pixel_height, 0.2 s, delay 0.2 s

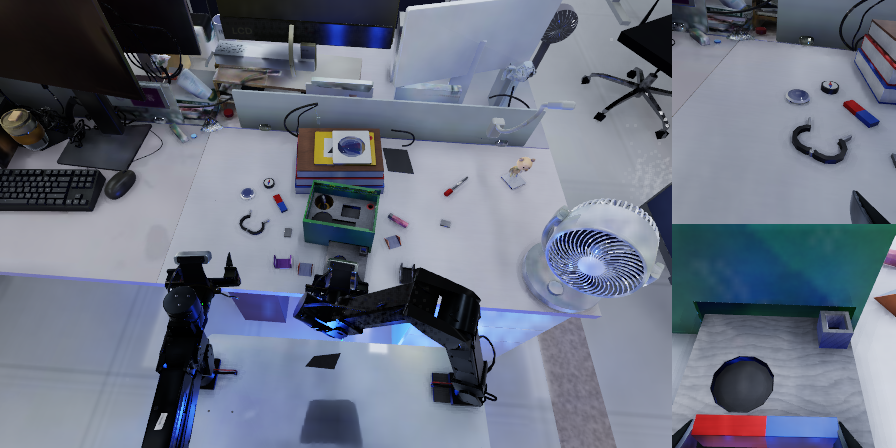R 40 894 392, 16 44 88, 98 -1 -17, 64. L -286 814 395, -1 23 97, 100 -4 2, 88. Camera 932, 2 85 52, 100 -2 0

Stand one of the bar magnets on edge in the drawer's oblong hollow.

R344275038502500501489 L210258117
